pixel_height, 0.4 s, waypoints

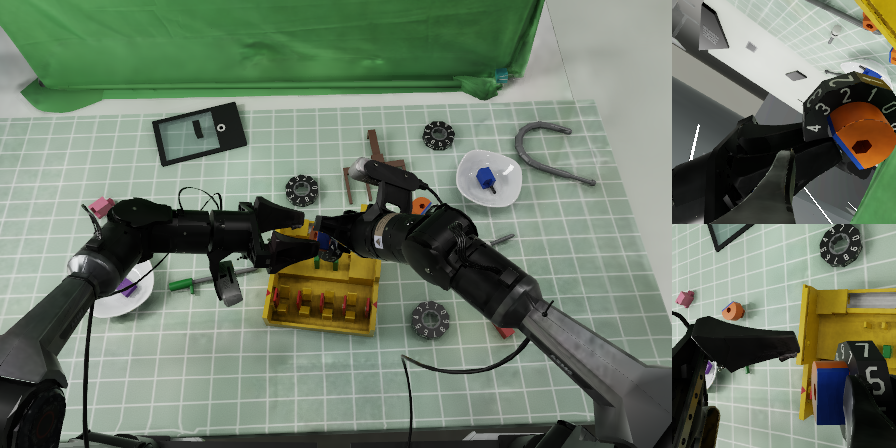R 11 633 296, -44 79 42, 87 49 0, 16. L -47 635 291, 93 36 12, -31 52 80, 76. Camera 860, 0 90 44, 100 0 0

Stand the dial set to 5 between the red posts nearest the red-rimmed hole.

R342231227500500500484 L292238224498499502501
